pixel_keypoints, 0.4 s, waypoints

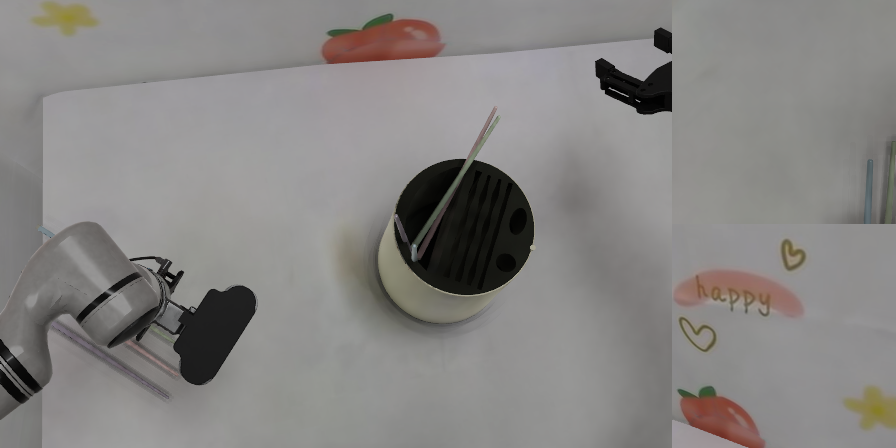R 297 -164 699, -38 -57 73, 88 -46 10, 62. L -211 94 845, -12 14 98, -52 84 -18, 3. Camera 902, 0 -23 -97

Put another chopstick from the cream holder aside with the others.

L322624554327635547336616546
